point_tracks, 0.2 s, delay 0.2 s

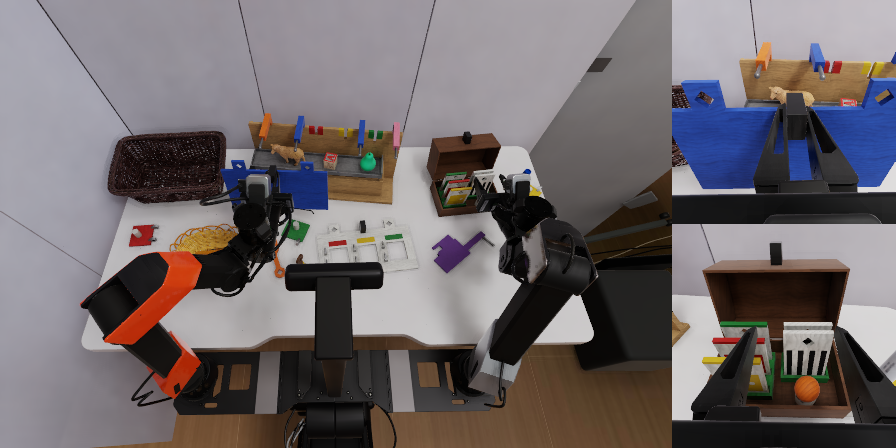R 390 -113 910, -13 -78 61, 99 -10 8, 63. L -140 -107 787, 4 -84 54, 100 3 -3, 14. Camera 855, 0 -50 -87
0: (509.0, 216.0, 0.838)
1: (473.5, 181.1, 0.907)
2: (504.6, 178.2, 0.914)
10: (264.4, 220.8, 0.722)
11: (280.0, 175.5, 0.787)
12: (264.8, 175.1, 0.787)

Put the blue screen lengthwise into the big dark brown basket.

0: (509.1, 216.0, 0.838)
1: (473.8, 181.1, 0.907)
2: (504.4, 178.3, 0.914)
10: (211.3, 197.5, 0.690)
11: (222.2, 154.4, 0.761)
12: (212.7, 155.3, 0.761)
